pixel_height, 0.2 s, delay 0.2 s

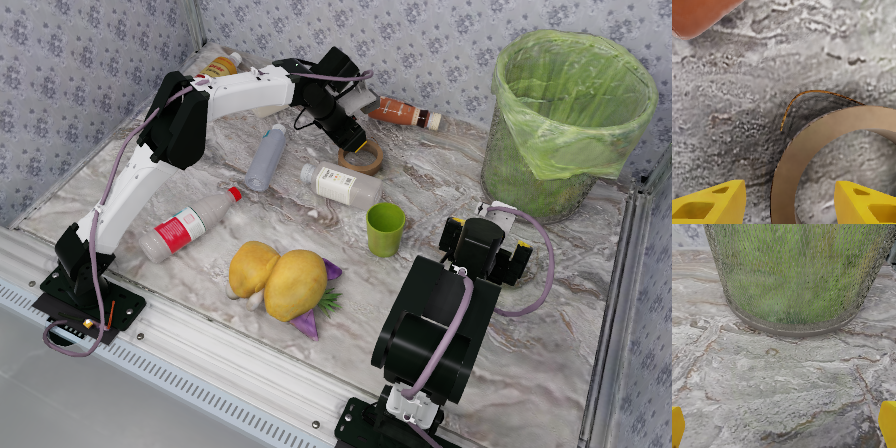R 271 782 561, 46 39 79, 87 -2 -50, 93. L 30 835 872, 45 85 27, 53 -1 -85, 41. Camera 878, 0 80 60, 100 1 0

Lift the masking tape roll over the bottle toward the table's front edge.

R490236097 L350141028500498503499
